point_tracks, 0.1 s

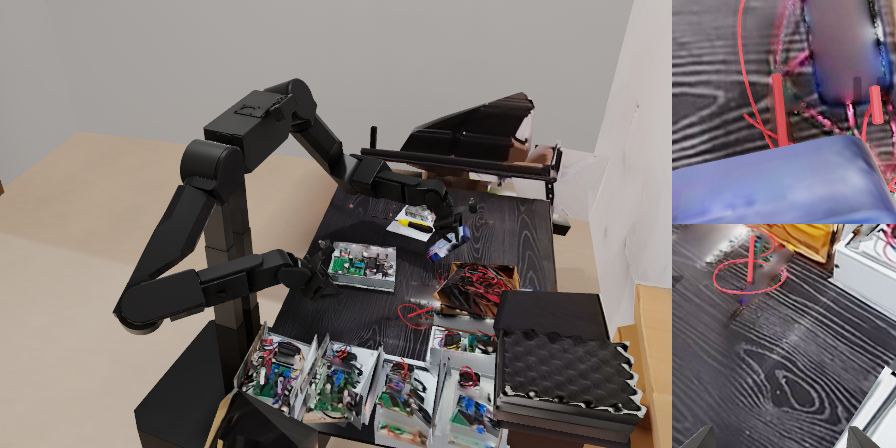R -7 156 1554, 72 34 60, 39 52 -76, 49. L 369 45 1906, 47 81 35, -32 53 -78, 54. Base. Camera 1244, 0 -83 -56
0: (296.0, 272.6, 1.482)
1: (327.7, 278.7, 1.581)
2: (338.4, 295.4, 1.528)
10: (441.1, 206.4, 1.864)
11: (455.3, 245.4, 1.878)
12: (459.4, 232.1, 1.935)
base: (0.000, 0.000, 0.000)

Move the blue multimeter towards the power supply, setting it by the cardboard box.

0: (296.0, 272.6, 1.482)
1: (327.7, 278.6, 1.581)
2: (338.5, 295.6, 1.527)
10: (433.5, 206.5, 1.865)
11: (449.1, 241.7, 1.895)
12: (450.9, 235.7, 1.920)
